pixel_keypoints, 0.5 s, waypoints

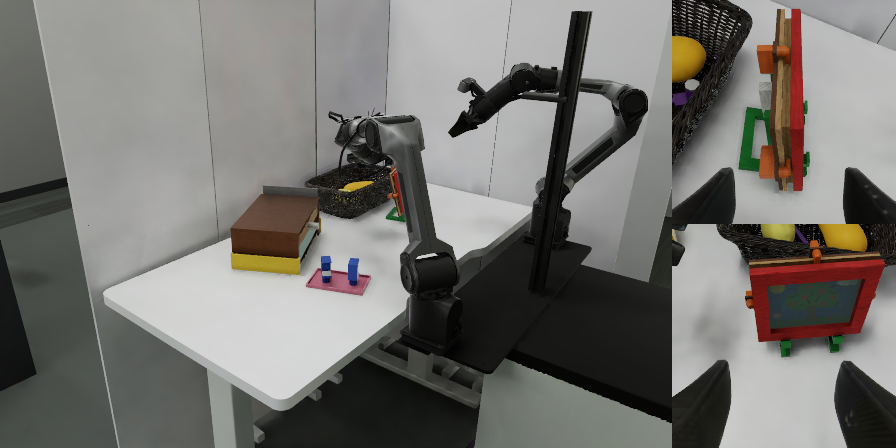R 324 -252 1496, -63 52 58, 47 -34 81, 50. L 127 -166 1517, 44 21 87, 90 -9 -43, 49. Camera 636, 1 -92 -38

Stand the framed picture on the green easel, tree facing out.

R655318500616365502623357498 L529388500560408498533413500
